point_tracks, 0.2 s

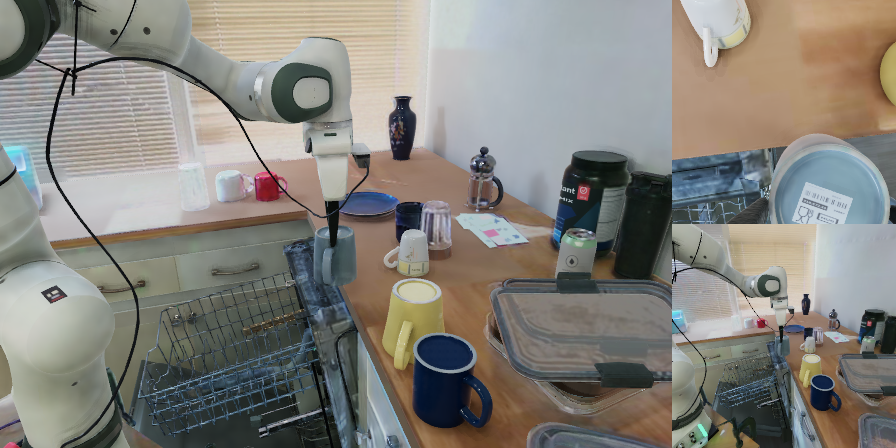R -7 16 865, 4 94 34, 9 34 -94, 76. Camera 494, -3 -92 -38
0: (329.1, 170.8, 0.824)
1: (330.2, 223.9, 0.909)
2: (334.3, 241.8, 0.820)

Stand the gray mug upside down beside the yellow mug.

0: (362.5, 169.2, 0.821)
1: (362.2, 225.2, 0.890)
2: (364.4, 236.1, 0.839)
